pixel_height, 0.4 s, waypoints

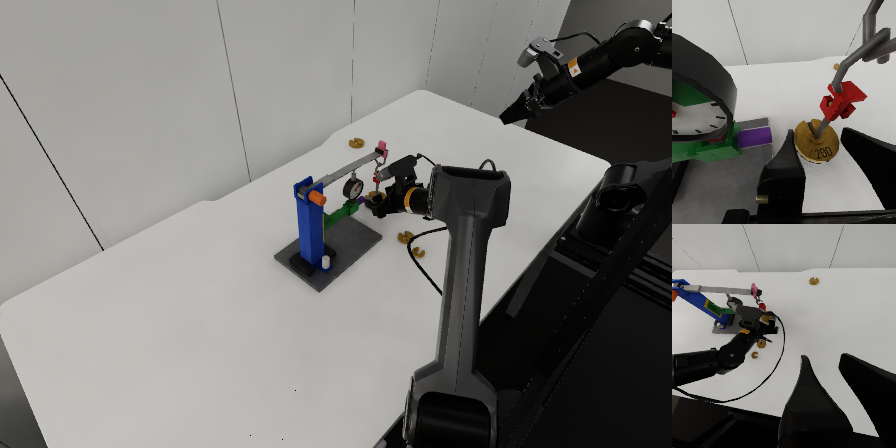R 347 405 738, -56 76 34, 60 9 79, 36. L 103 631 749, -53 50 68, 79 0 61, 62. Camera 686, 0 69 72, 100 0 0

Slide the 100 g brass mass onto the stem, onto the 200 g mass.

R510114281 L388198071500500500499
